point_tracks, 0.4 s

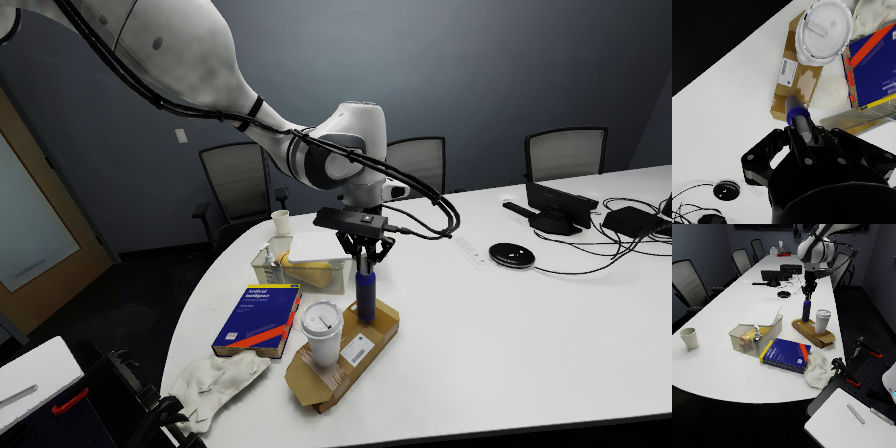R 68 100 582, 7 88 47, -86 -18 48, 24. Camera 590, -11 -88 -46
0: (363.9, 221.2, 0.526)
1: (373.7, 269.1, 0.571)
2: (356.5, 264.1, 0.592)

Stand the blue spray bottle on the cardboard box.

0: (368.4, 225.6, 0.530)
1: (371.4, 270.7, 0.584)
2: (363.4, 268.2, 0.593)
